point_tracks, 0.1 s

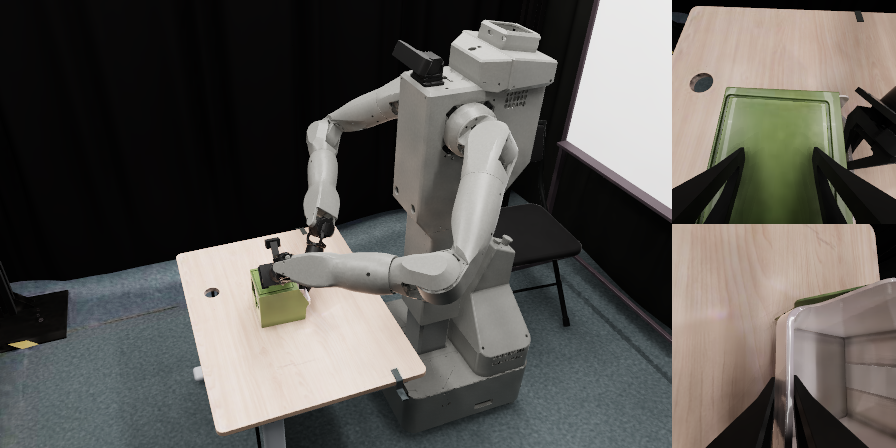R -102 212 1895, -25 96 -14, -79 -29 -54, 15. L -188 159 1818, -25 20 95, 94 -17 29, 59. Camera 1298, 0 -83 -56
0: (313.5, 254.3, 1.913)
1: (308.3, 292.0, 1.905)
2: (299.4, 289.6, 1.886)
10: (280.5, 271.4, 1.704)
11: (286.6, 273.8, 1.829)
12: (261.5, 278.9, 1.807)

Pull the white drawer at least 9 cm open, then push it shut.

0: (318.6, 253.2, 1.917)
1: (312.0, 290.5, 1.905)
2: (305.7, 288.7, 1.892)
10: (282.7, 274.5, 1.711)
11: (289.5, 277.2, 1.836)
12: (264.2, 282.9, 1.814)
